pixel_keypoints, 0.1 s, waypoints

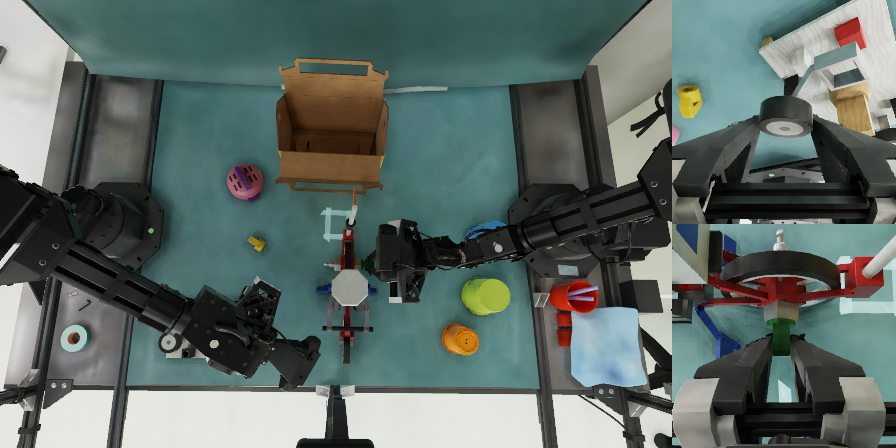R 76 82 731, -63 15 76, 2 -98 21, 11. L -173 160 663, -31 -3 95, -52 84 -14, 38. Camera 784, 0 -21 -98

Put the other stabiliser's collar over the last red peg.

R584554499537568501537553498 L413683494399646492405633483
